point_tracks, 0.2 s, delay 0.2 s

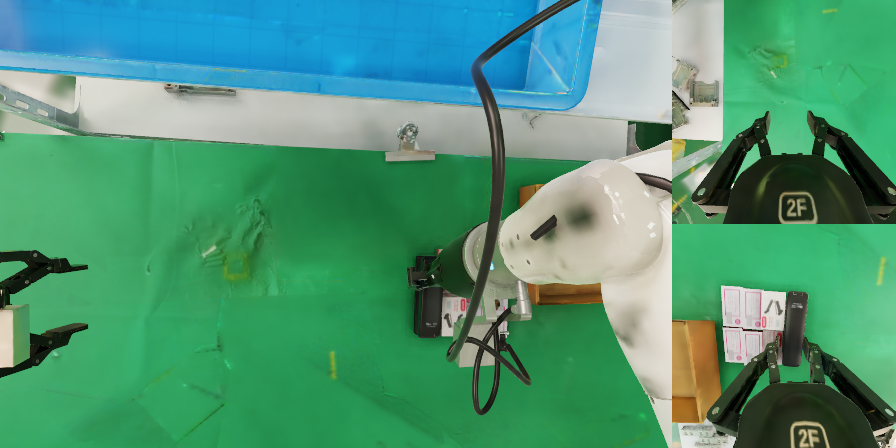R 143 86 667, -7 24 97, -100 5 -8, 40. L -301 85 524, 34 -2 94, 1 100 2, 64. Camera 679, 9 1 -100
0: (460.0, 271.3, 0.550)
1: (452.6, 281.0, 0.669)
2: (412.9, 283.5, 0.664)
10: (-38.6, 320.1, 0.411)
11: (78.2, 333.1, 0.524)
12: (76.8, 261.3, 0.523)

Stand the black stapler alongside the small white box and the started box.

0: (466.8, 267.0, 0.521)
1: (458.1, 277.8, 0.640)
2: (415.7, 280.5, 0.635)
10: (-38.4, 320.2, 0.411)
11: (78.3, 333.5, 0.525)
12: (77.0, 261.2, 0.523)
